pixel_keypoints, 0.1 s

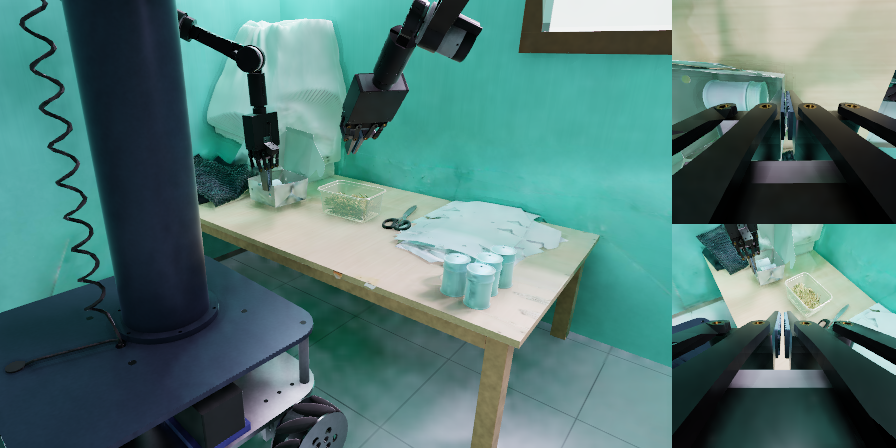R 34 -166 979, -23 39 89, 95 -12 30, 3. L -199 -113 1327, 4 92 38, -64 31 -70, 2. Camera 452, 0 -93 -36

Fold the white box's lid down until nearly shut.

R532333500510385499522384501 L429382500431444502434443498
